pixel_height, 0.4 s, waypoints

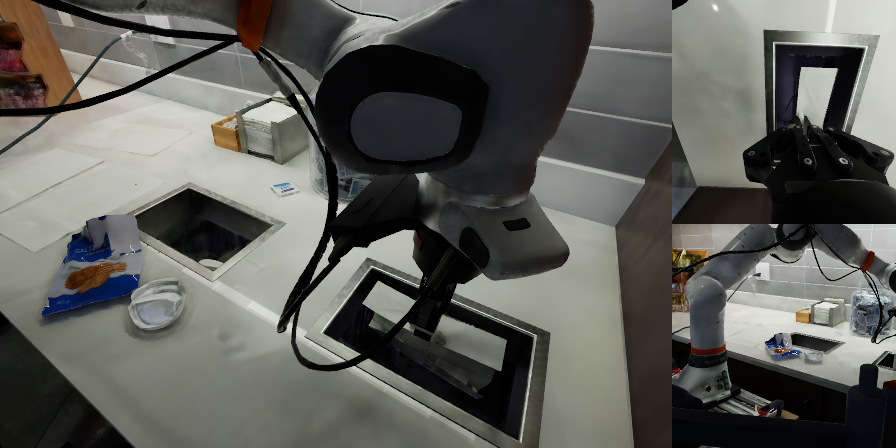R 118 348 247, -1 100 -2, 50 2 86, 9. Camera 399, 1 61 79, 100 -2 0

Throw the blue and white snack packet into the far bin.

R428318065502501499531
